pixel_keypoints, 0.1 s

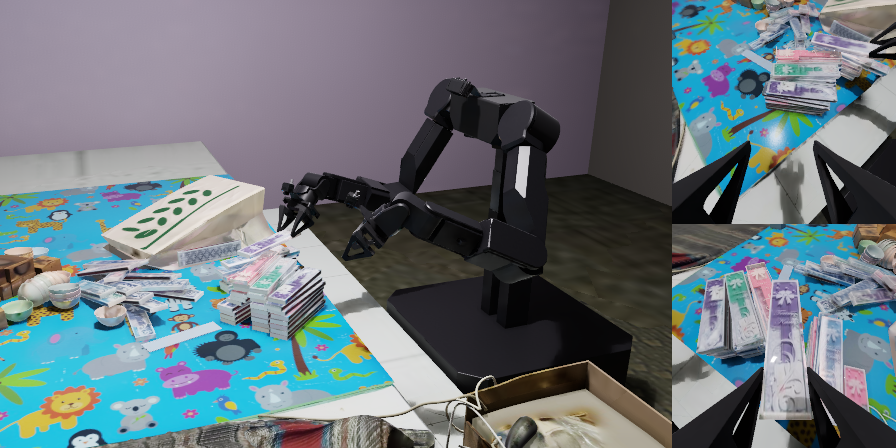R -139 20 1959, -47 81 -34, -78 -21 59, 48. L 37 62 1635, -68 59 44, 29 -33 90, 72. Camera 853, 0 -94 -34

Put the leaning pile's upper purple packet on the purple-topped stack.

R475453477462506475447500470 L552495500521528502510551498
